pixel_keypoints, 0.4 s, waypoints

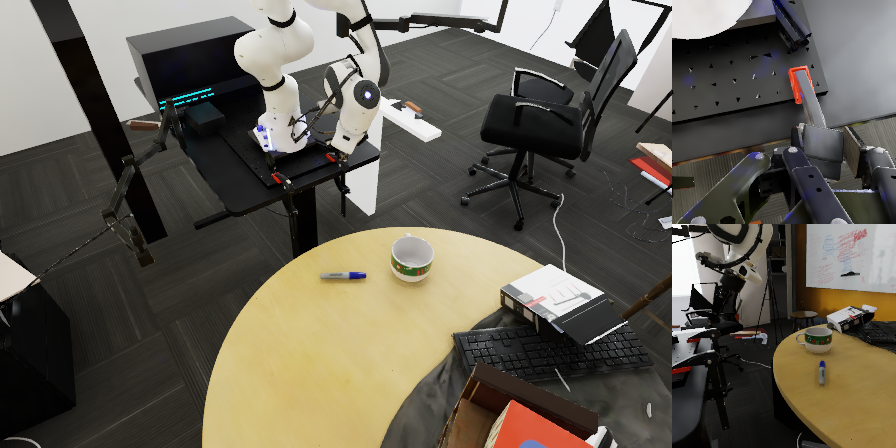R 19 -242 1301, -18 21 96, 94 -27 23, 37. Camera 916, 0 -72 -69

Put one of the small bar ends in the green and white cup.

R541391407530429411536427405
